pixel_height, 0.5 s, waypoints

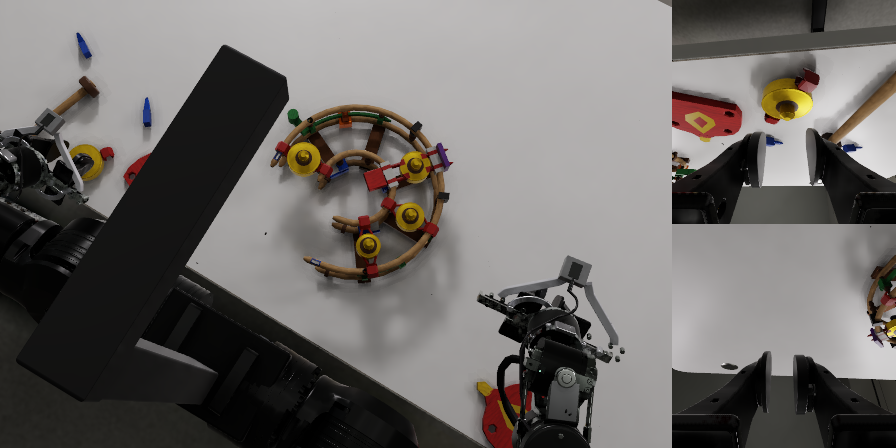R 266 992 115, 26 81 52, -90 1 44, 19. L -393 1133 347, 34 82 46, -81 1 59, 37. Camera 1193, 0 98 21, 100 0 0

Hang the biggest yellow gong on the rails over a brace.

R446222141506453525499 L074155060500500500501
